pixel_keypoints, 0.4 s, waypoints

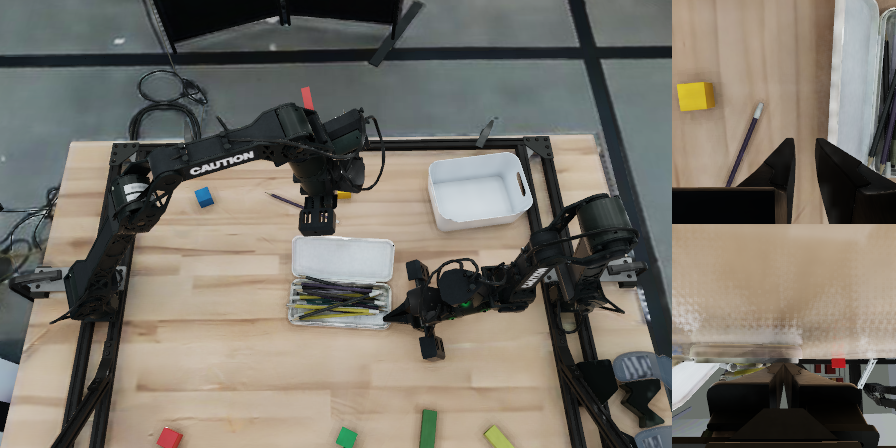R 105 185 1031, -87 29 41, 11 90 -42, 0. L -14 -36 986, 23 44 87, -4 90 -44, 11. Camera 1035, -1 -42 -91

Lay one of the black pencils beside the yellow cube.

R611620500553634503555649503 L481515507491565509490547507
